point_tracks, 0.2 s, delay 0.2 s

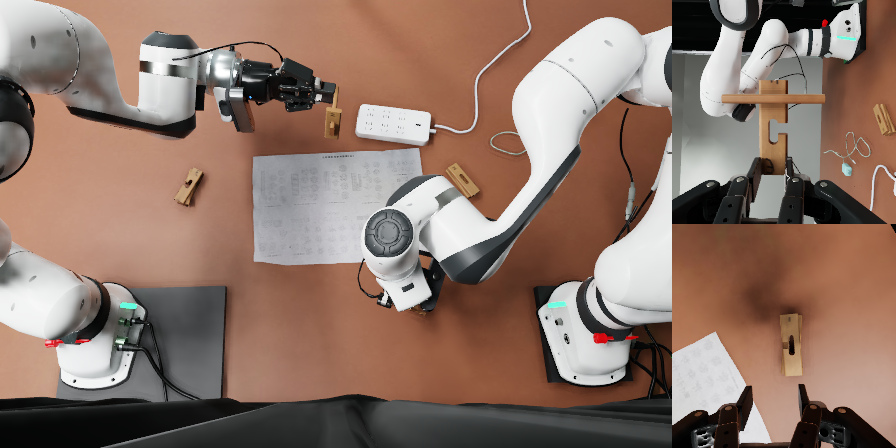R 124 116 997, 15 29 94, -34 91 -23, 48. L -14 -252 923, 99 16 -4, -2 36 93, 27. Camera 1102, 1 -33 -94
0: (393.7, 267.9, 0.884)
1: (401.0, 264.6, 1.005)
2: (390.8, 295.5, 0.989)
10: (267.6, 83.3, 0.928)
11: (328.8, 100.1, 0.945)
12: (329.0, 85.2, 0.901)

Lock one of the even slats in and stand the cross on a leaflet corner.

0: (396.1, 273.9, 0.912)
1: (399.9, 273.3, 1.034)
2: (392.6, 303.8, 1.013)
10: (267.6, 83.4, 0.928)
11: (328.8, 96.1, 0.932)
12: (328.9, 89.6, 0.913)
